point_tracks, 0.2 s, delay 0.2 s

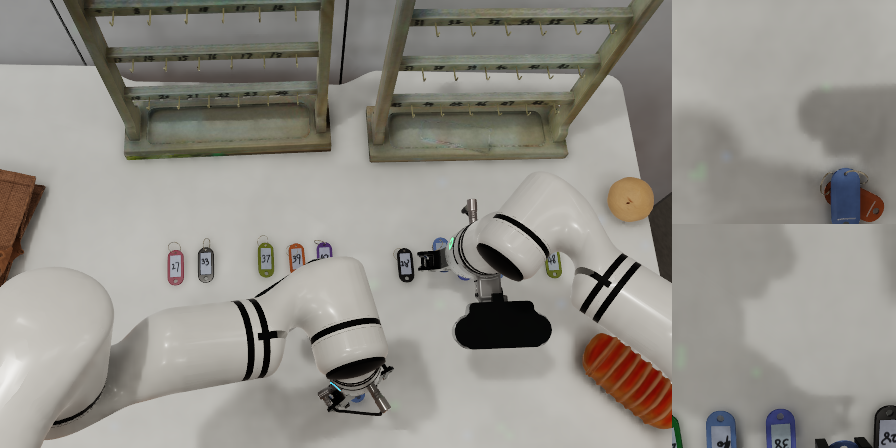R 145 54 868, -5 15 99, -100 3 -5, 21. L 27 207 798, 6 41 91, 84 -51 18, 36. Camera 866, 4 -36 -93
0: (465.5, 255.4, 0.750)
1: (458.6, 263.6, 0.869)
2: (428.7, 264.7, 0.867)
10: (354.6, 370.9, 0.689)
11: (376.2, 378.2, 0.803)
12: (338.4, 403.2, 0.793)

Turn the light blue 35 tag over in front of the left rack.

0: (463.7, 257.5, 0.755)
1: (455.0, 265.4, 0.875)
2: (429.0, 266.4, 0.873)
10: (353.8, 372.1, 0.703)
11: (375.5, 379.2, 0.817)
12: (338.1, 404.0, 0.807)
